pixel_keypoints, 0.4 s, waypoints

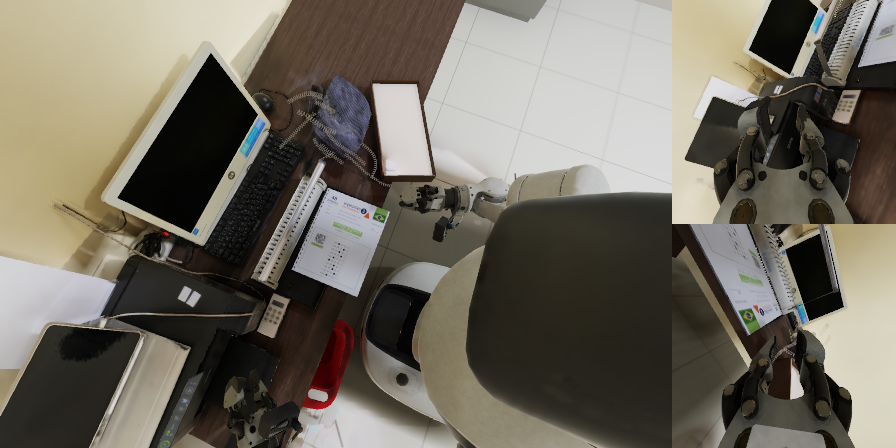R 192 -68 919, -100 3 6, -7 -64 -77, 26. L -183 311 641, -40 -82 40, 68 3 73, 32. Camera 960, 0 -25 -97

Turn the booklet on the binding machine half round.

R602480559562488548565482549 L437815507438714523425712525
